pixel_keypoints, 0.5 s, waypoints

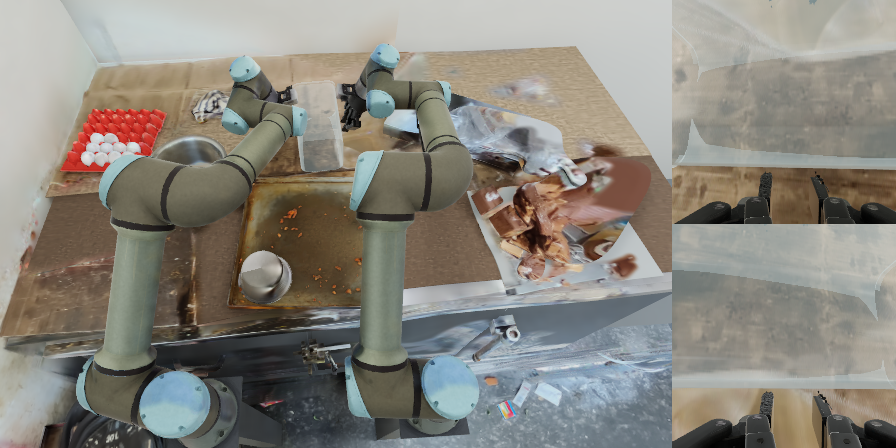R 32 -338 1331, -35 37 86, -10 -93 36, 30. L -153 -317 1320, 31 31 90, 14 92 -36, 29. Camera 1051, -1 -51 -86

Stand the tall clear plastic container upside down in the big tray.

R520318498507359500506345497 L442329499459369498456348500
